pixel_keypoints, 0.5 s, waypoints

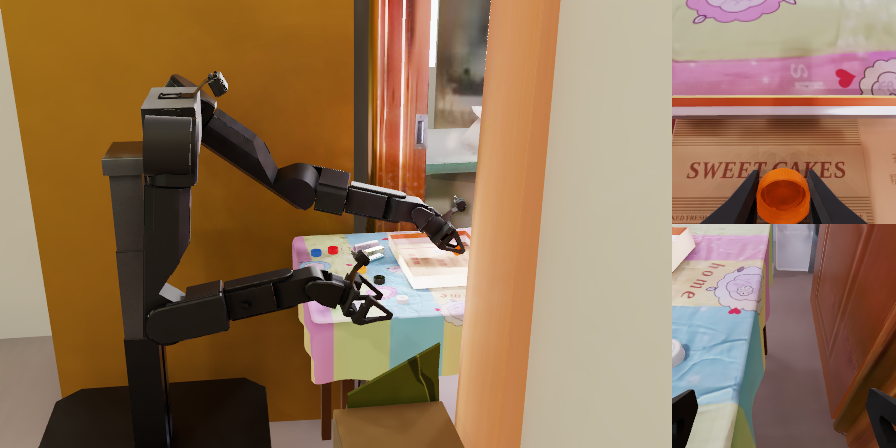R 103 181 1661, 92 31 26, 15 33 -93, 99. L 336 65 2030, 73 60 33, 14 34 -93, 29. Camera 791, 0 -94 -34

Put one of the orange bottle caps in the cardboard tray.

L592491498625535500621528495
